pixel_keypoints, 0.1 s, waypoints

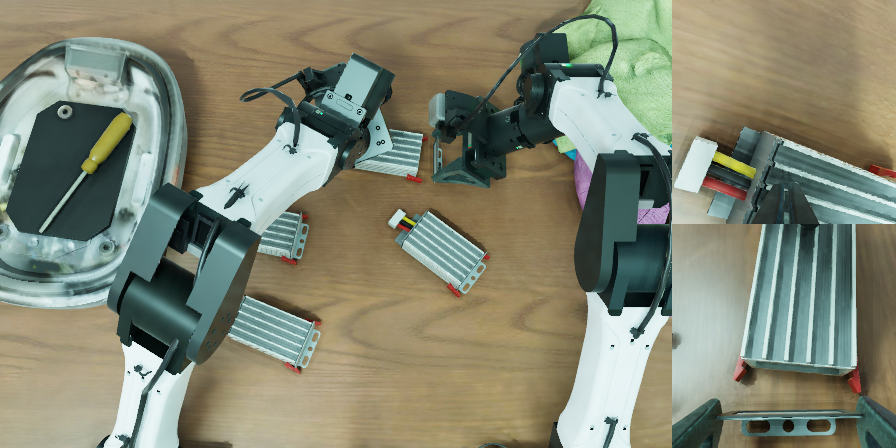R 151 -99 961, -70 21 68, 7 -93 36, 64. L 35 -124 956, 20 -15 97, 91 -33 -24, 3. Camera 906, 1 -33 -94

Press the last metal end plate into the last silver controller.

R673360498600429502602364496 L511378506536373505518382506
